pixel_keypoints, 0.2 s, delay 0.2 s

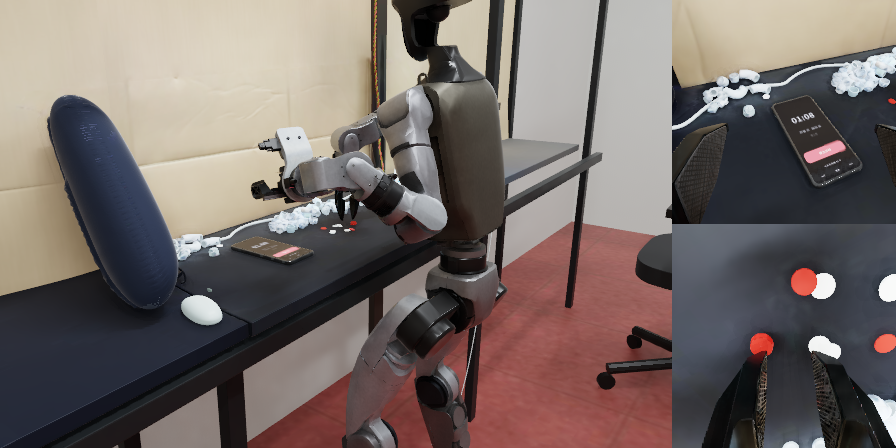R 28 -21 1375, 2 96 29, -91 14 -40, 23. L -101 -67 1035, -46 4 89, 87 -17 46, 82. Camera 404, -1 -96 -29

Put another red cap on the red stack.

R486415483496489488479494480 L471431500
